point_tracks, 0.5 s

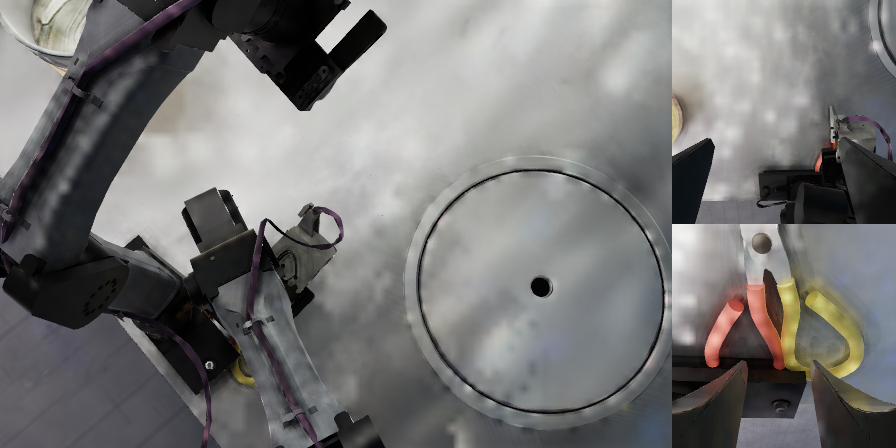R -117 131 913, 1 25 97, 74 65 -18, 44. L -39 -163 692, 35 -9 93, 65 74 -17, 87. Camera 949, 0 -23 -97
0: (228.8, 315.4, 0.797)
1: (225.0, 310.6, 0.918)
2: (261.5, 345.1, 0.907)
10: (234.5, 35.0, 0.581)
11: (331.4, 93.6, 0.683)
12: (260.0, 14.6, 0.701)

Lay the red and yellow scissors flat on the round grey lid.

0: (234.0, 321.0, 0.807)
1: (229.2, 314.9, 0.929)
2: (265.7, 349.5, 0.918)
10: (234.5, 35.0, 0.581)
11: (331.4, 93.5, 0.683)
12: (260.1, 14.5, 0.701)
